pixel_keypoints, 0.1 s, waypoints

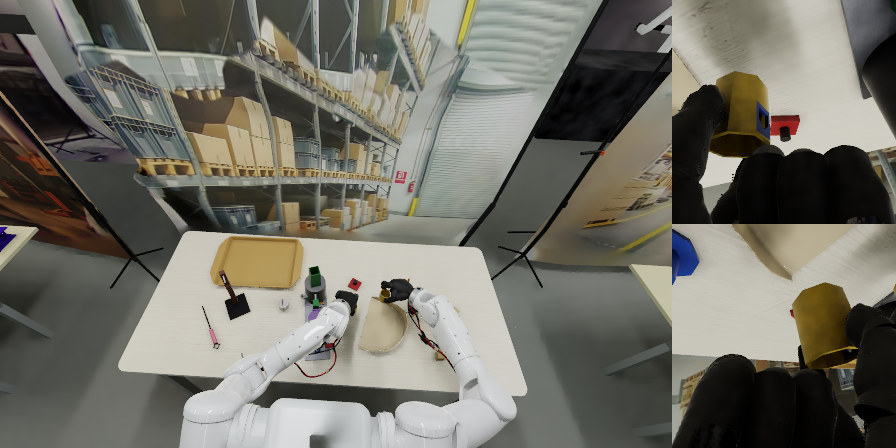R 206 295 1232, -75 46 47, 5 75 -66, 37, tips 8 -113 206, 12 -162 200, -3 -123 128, 10 -123 116, 29 -121 107. L 61 351 1244, 39 61 69, -5 -74 68, 36, tips -8 121 222, -7 165 205, -14 122 126, 0 125 114, 14 123 106. Camera 1255, 3 -66 -75

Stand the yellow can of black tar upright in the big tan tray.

R560595508535603504537617511t500500500i500500500 L496601474507612474508627480t500500500
